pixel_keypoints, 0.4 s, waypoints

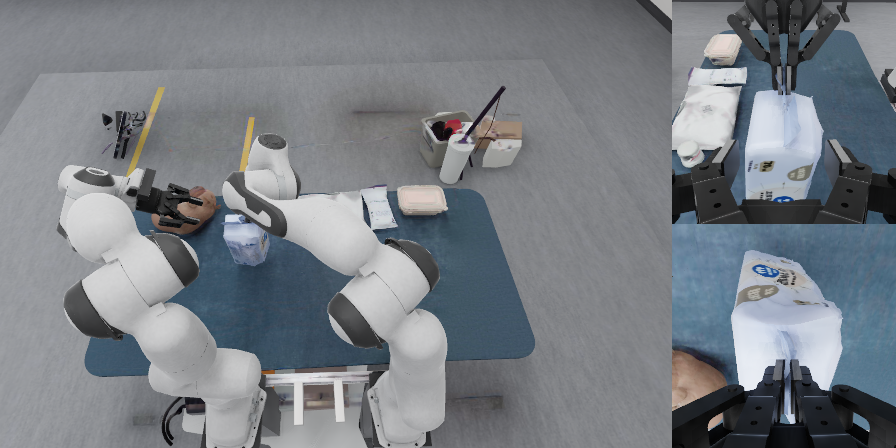R -267 -20 1130, -35 55 76, 7 83 -56, 4. L -415 -37 1093, 86 24 45, 6 83 -56, 59. Camera 1258, 1 -56 -83

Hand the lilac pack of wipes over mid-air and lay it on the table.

R421455502414487500414492505 L318465500359500498363464502
